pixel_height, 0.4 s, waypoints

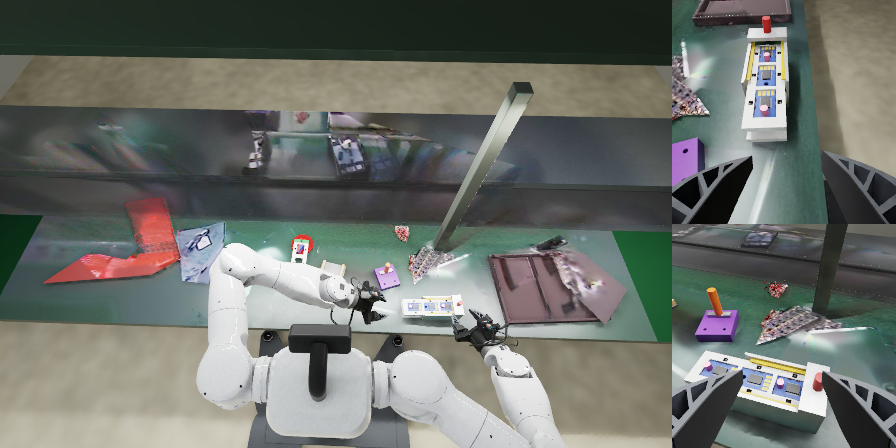R 425 1183 335, -22 53 82, 97 0 26, 59. L 165 1234 382, 74 67 0, 0 0 -100, 60. Camera 1377, 0 86 51, 100 1 0

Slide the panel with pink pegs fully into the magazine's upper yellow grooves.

done
